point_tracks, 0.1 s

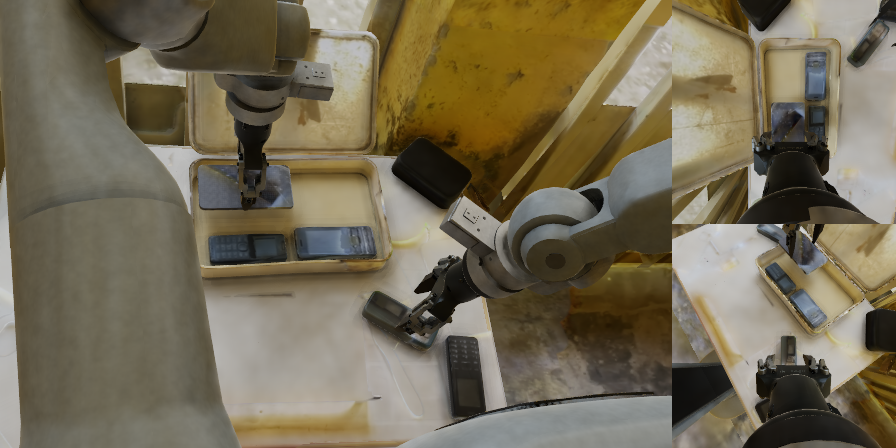R 102 120 919, -43 36 83, 46 -70 54, 66. L -135 -58 969, -19 52 83, 13 85 -50, 78. Camera 861, 19 -52 -83
0: (457.6, 284.7, 0.820)
1: (395.5, 333.1, 0.896)
2: (420.3, 286.0, 0.943)
10: (252.1, 133.6, 0.869)
11: (247.1, 213.0, 0.944)
12: (243.1, 158.4, 0.994)

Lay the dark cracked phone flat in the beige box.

0: (457.4, 284.7, 0.819)
1: (395.3, 333.2, 0.895)
2: (420.0, 286.0, 0.942)
10: (255.9, 131.5, 0.874)
11: (251.2, 207.3, 0.952)
12: (246.1, 159.7, 0.995)
